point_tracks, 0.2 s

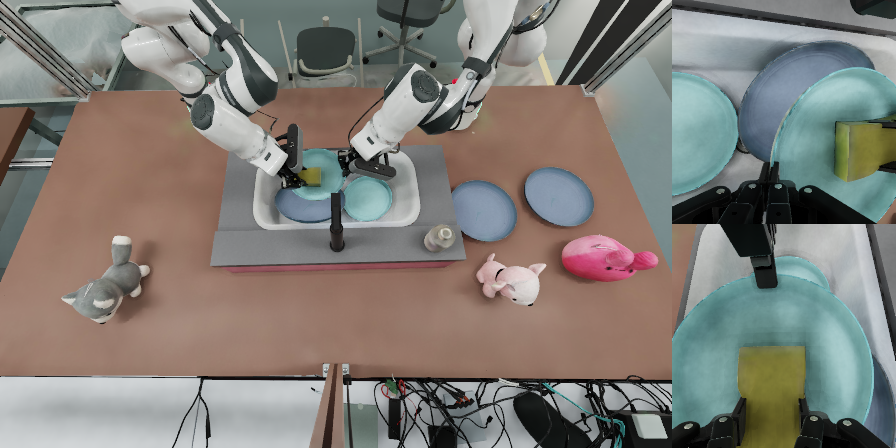R -100 -147 812, 48 22 85, 3 96 -27, 44. L 31 -159 811, -42 33 85, -91 -14 -40, 4. Camera 937, -2 -34 -94
0: (278.3, 160.5, 0.710)
1: (304.0, 167.7, 0.820)
2: (303.9, 186.4, 0.803)
10: (365.9, 151.2, 0.710)
11: (342.5, 172.0, 0.807)
12: (349.3, 173.7, 0.816)

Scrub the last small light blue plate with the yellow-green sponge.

0: (282.9, 157.0, 0.712)
1: (308.3, 169.5, 0.817)
2: (308.5, 176.7, 0.811)
10: (365.1, 150.9, 0.713)
11: (342.5, 171.5, 0.812)
12: (348.2, 172.9, 0.819)
